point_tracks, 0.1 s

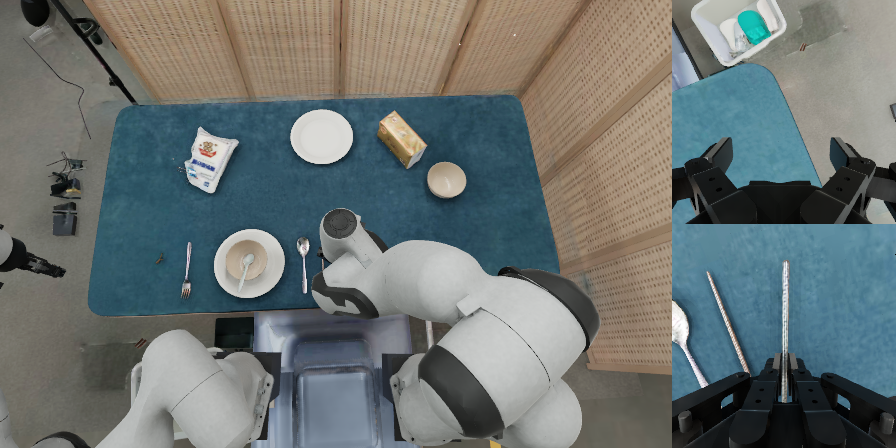R 14 111 1064, 2 34 94, 97 23 -10, 5. L -709 104 922, -1 33 94, -94 -32 10, 85. Camera 1107, 1 -32 -95
0: (340.5, 251.7, 0.951)
1: (336.5, 262.3, 1.065)
2: (345.2, 264.5, 1.063)
10: (5.1, 254.2, 0.809)
11: (26.8, 259.6, 0.927)
12: (64.0, 273.7, 0.917)

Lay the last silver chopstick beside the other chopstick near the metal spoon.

0: (333.8, 247.6, 0.970)
1: (330.3, 258.8, 1.084)
2: (337.3, 259.4, 1.083)
10: (5.1, 254.2, 0.809)
11: (26.8, 259.6, 0.927)
12: (64.0, 273.8, 0.917)
